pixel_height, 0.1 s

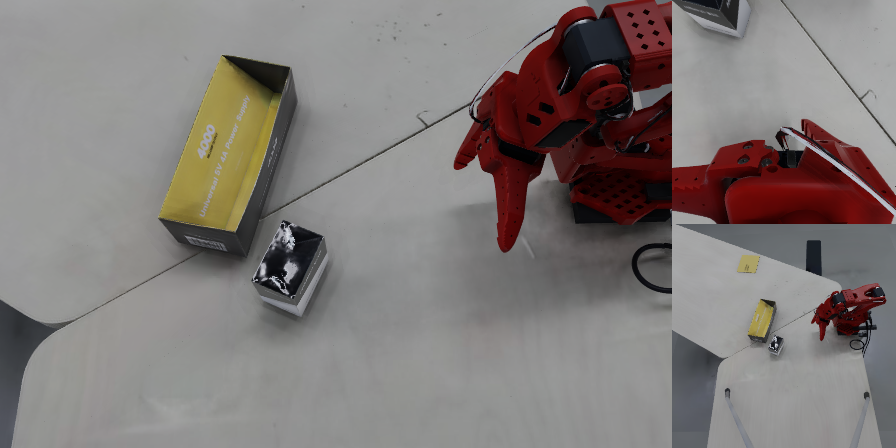R 82 467 231, -39 92 -7, 11 12 99, 114. Camera 527, -5 92 38, 100 5 0

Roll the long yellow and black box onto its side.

R441173064495515497500
